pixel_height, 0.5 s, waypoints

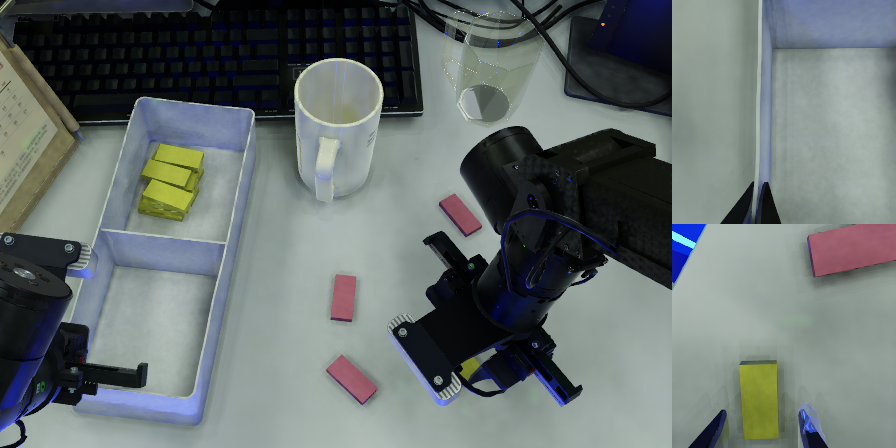R 142 679 269, -22 97 -14, -56 -1 83, 34. L -196 651 264, 7 83 56, 99 0 -13, 2. Camera 711, 4 86 51, 100 -4 0

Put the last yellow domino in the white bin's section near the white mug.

R464371013497500498501 L066346060500500500498
